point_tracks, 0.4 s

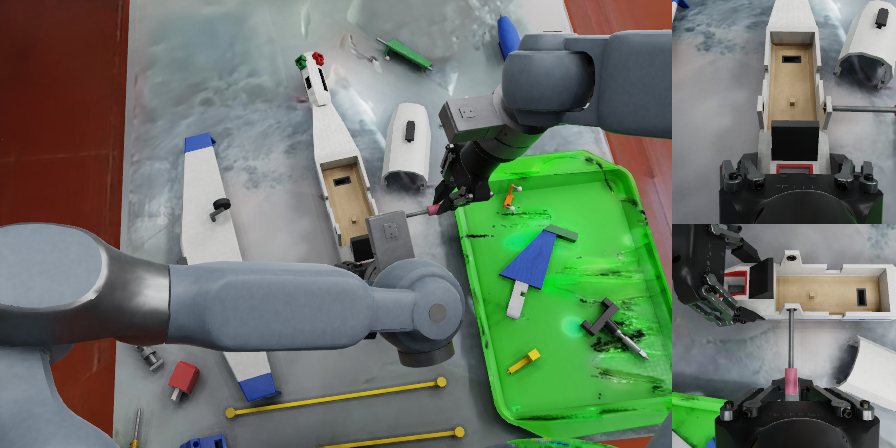R 152 -25 914, -25 45 86, -25 -89 39, 13. L 45 54 925, -12 -9 99, 97 -22 10, 72. Camera 900, 0 -41 -91
0: (474.9, 164.1, 0.811)
1: (442.5, 217.3, 0.908)
2: (435.3, 197.4, 0.921)
10: (382.2, 274.2, 0.807)
11: (395.8, 253.3, 0.930)
12: (336.4, 267.4, 0.920)

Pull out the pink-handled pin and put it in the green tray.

0: (490.4, 160.3, 0.813)
1: (454.9, 209.7, 0.912)
2: (450.5, 197.9, 0.920)
10: (382.2, 274.2, 0.807)
11: (386.7, 255.5, 0.928)
12: (345.7, 265.2, 0.922)
